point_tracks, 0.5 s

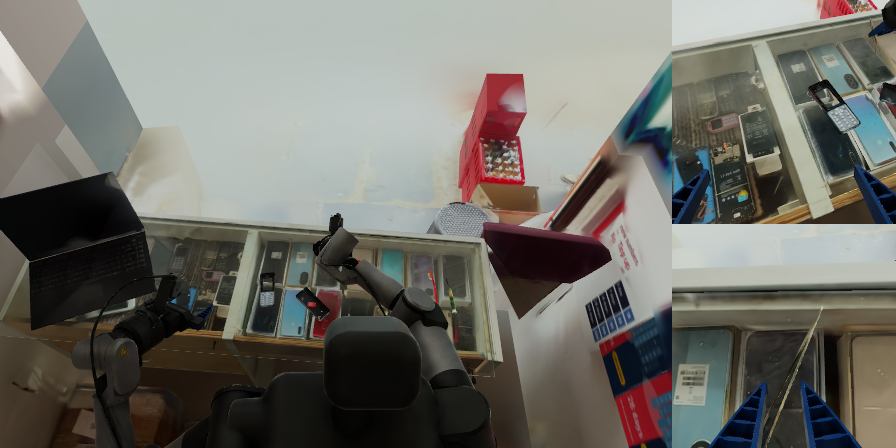R -14 92 1387, -6 4 100, 100 8 5, 24. L -384 209 1108, 33 -25 91, 92 28 -26, 101. Camera 1207, 0 -57 -82
0: (333.8, 252.5, 1.267)
1: (325.4, 251.0, 1.385)
2: (338.4, 251.9, 1.388)
10: (161.4, 322.9, 0.999)
11: (212.4, 309.3, 1.092)
12: (174.8, 294.5, 1.124)

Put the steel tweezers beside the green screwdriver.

0: (333.9, 252.6, 1.267)
1: (327.9, 251.3, 1.386)
2: (336.1, 251.9, 1.387)
